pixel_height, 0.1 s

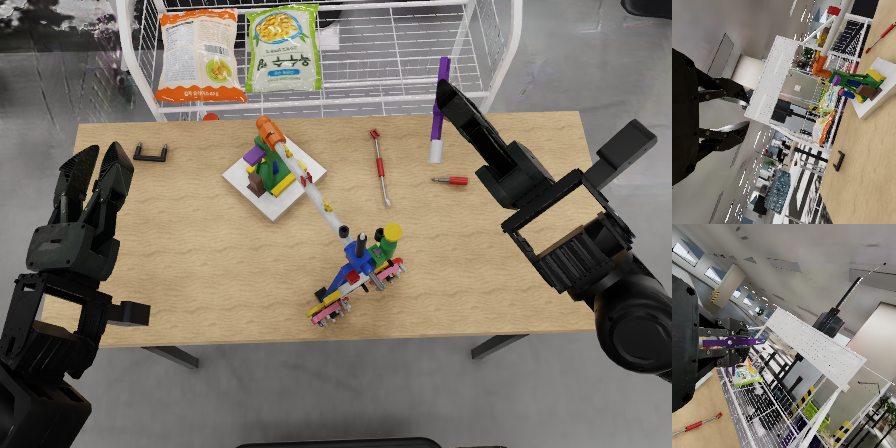R 138 511 393, -50 2 87, 55 78 30, 13. L -295 558 333, 6 0 100, -94 34 6, 30. Camera 846, 0 92 38, 100 0 0

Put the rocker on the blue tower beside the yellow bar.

R441100347499502509487 L128143290497499487501
